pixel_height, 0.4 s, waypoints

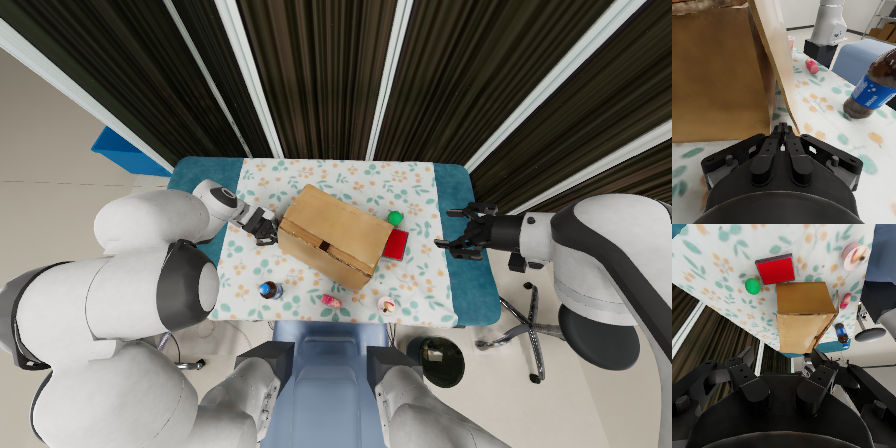R 276 497 185, -61 71 36, -51 0 -86, 85. L -208 793 235, 70 61 -38, -48 0 -88, 1. Camera 842, 1 93 36, 100 -1 0

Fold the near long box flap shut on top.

R444227346500500500501 L275250081501503500499
